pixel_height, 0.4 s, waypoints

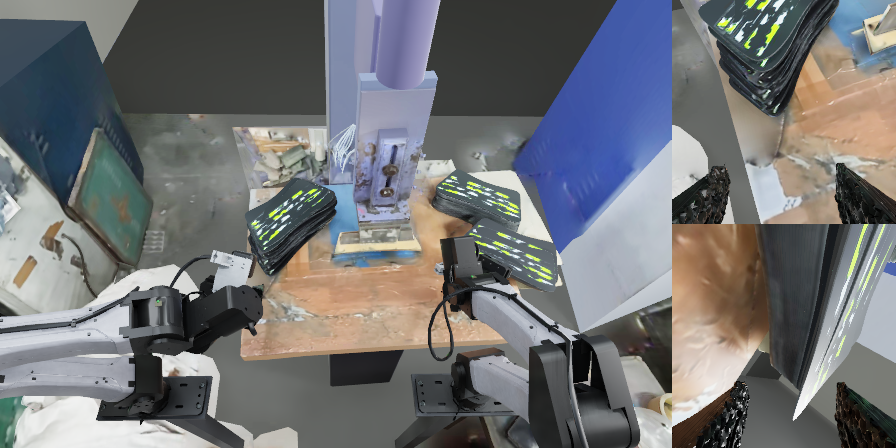R 362 782 404, 71 56 43, 28 -78 56, 49. L -169 704 342, 19 65 74, 96 1 -27, 58. Camera 853, 0 82 57, 100 0 0

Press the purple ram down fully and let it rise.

R502272077508502498499 L247287149500500500499
